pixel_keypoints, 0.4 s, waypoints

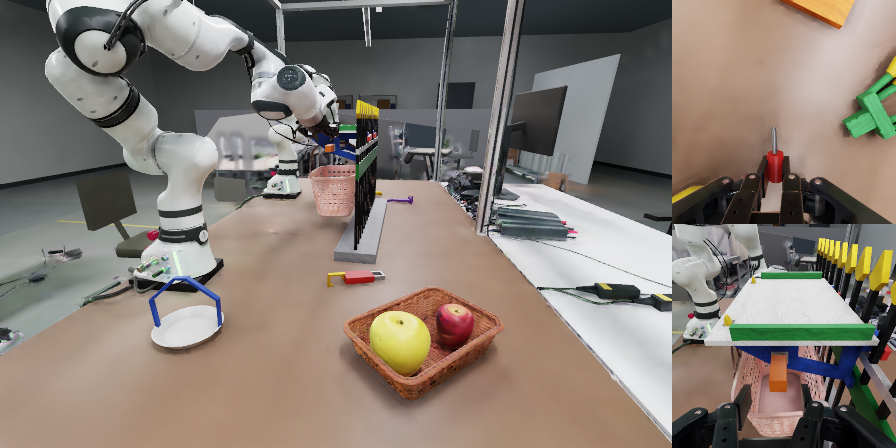R -39 -302 1103, 20 16 97, 98 2 -20, 52. L 80 -174 1820, 1 95 31, 96 -10 26, 16. Camera 454, 0 -95 -32

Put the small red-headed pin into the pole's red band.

L513423498513453497511454499
